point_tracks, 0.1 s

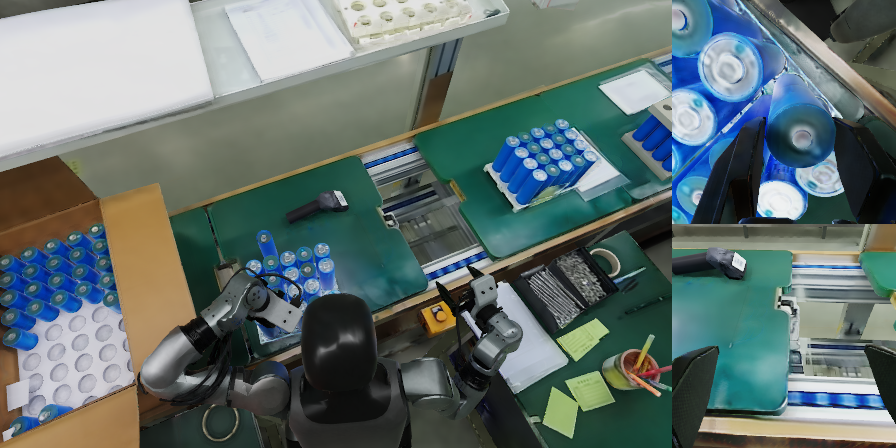R 279 125 956, -43 -62 66, 90 -38 23, 82. L -130 207 913, 25 49 84, -49 81 -32, 37. Camera 1059, -1 -48 -88
0: (489.6, 316.5, 0.877)
1: (436.7, 286.3, 0.944)
2: (472.6, 268.6, 0.968)
10: (255.9, 298.3, 0.812)
11: (271.2, 327.6, 0.903)
12: (284.9, 304.9, 0.922)

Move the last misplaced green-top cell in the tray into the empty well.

10: (256.3, 299.1, 0.814)
11: (273.7, 324.6, 0.908)
12: (283.6, 308.2, 0.922)
